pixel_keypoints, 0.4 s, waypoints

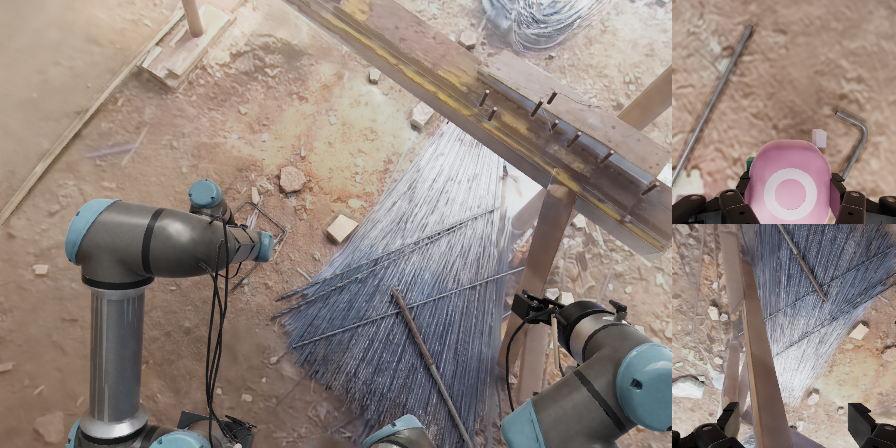R 339 122 798, 7 -14 99, -98 -19 5, 87. L -320 33 1526, 0 35 94, -97 -23 8, 63. Camera 1506, 0 -35 -94

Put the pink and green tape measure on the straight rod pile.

L422530460420547462434552464
